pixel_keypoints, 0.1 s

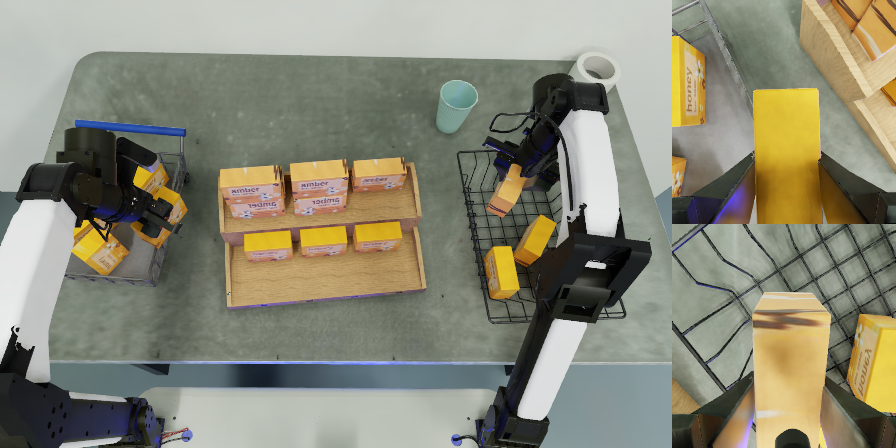R 334 -78 867, -3 38 92, 86 48 -17, 33. L -306 -19 777, 11 10 99, 88 45 -14, 34. Camera 883, 3 -43 -90

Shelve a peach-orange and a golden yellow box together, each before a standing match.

R698383475659426478678443479 L300480494348503496330484494
